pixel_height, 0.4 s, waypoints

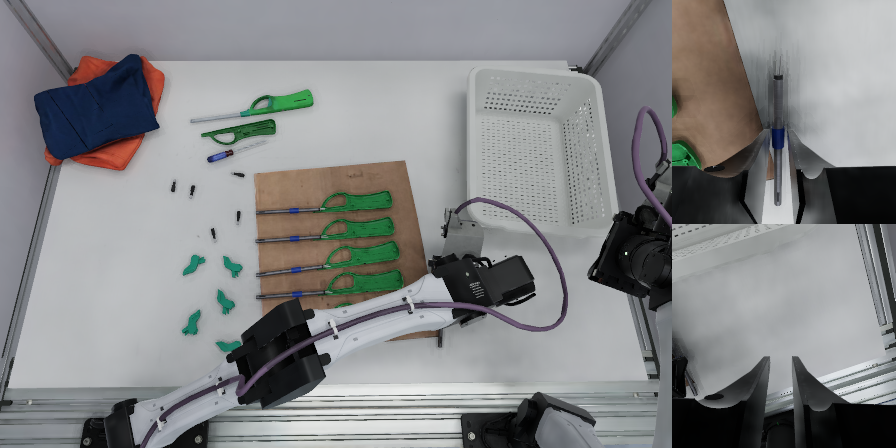R 407 685 220, 19 87 45, 92 -1 -39, 20. L 202 848 210, 9 90 43, 99 -4 -12, 10. Camera 870, 1 92 39, 100 -1 0

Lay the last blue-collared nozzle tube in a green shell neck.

R603271184501500501499 L398298108492557504490
